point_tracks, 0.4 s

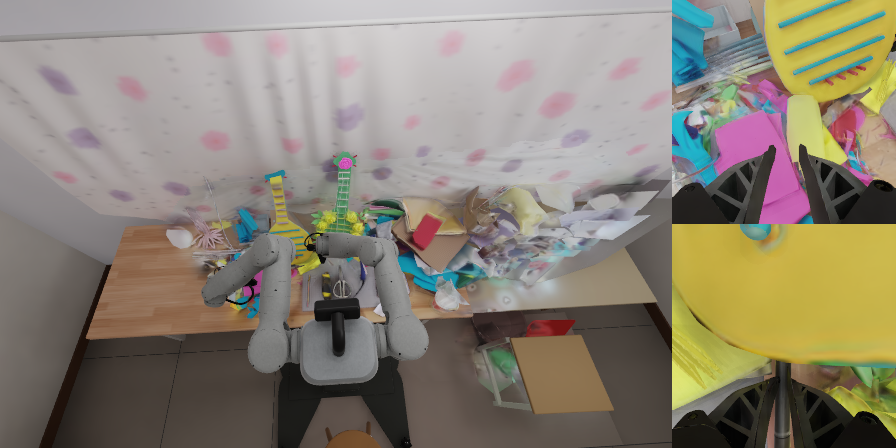R -87 137 1489, -19 18 96, 0 -98 19, 11. L -379 213 1283, 22 -11 97, 94 28 -18, 24. Camera 1374, -2 -49 -87
0: (322.8, 247.8, 1.373)
1: (319.4, 253.1, 1.486)
2: (319.5, 247.2, 1.492)
10: (237.3, 279.2, 1.167)
11: (256.4, 272.7, 1.279)
12: (247.8, 269.7, 1.287)

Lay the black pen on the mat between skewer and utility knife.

0: (324.2, 248.4, 1.363)
1: (320.7, 252.6, 1.477)
2: (320.8, 248.8, 1.481)
